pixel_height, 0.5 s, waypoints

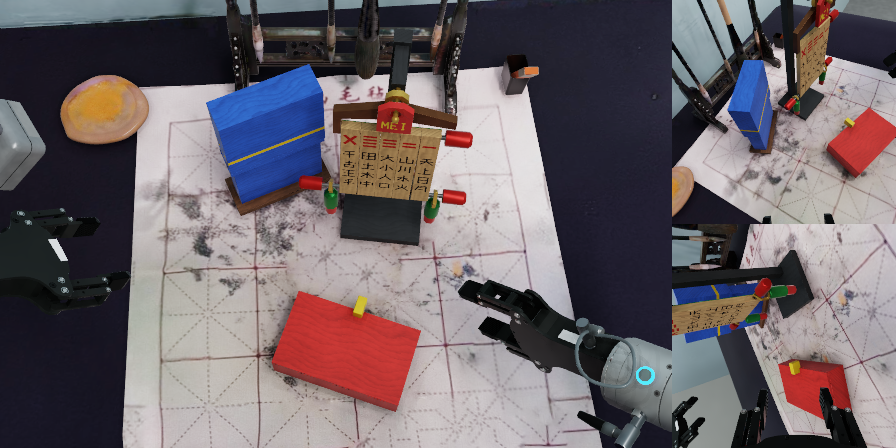R 140 681 220, -64 57 51, 44 82 -36, 49. L -206 610 249, 58 71 40, 56 1 -83, 52. Camera 808, 0 91 41, 100 0 0

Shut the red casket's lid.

R508306136500500499501 L098254198500500500501
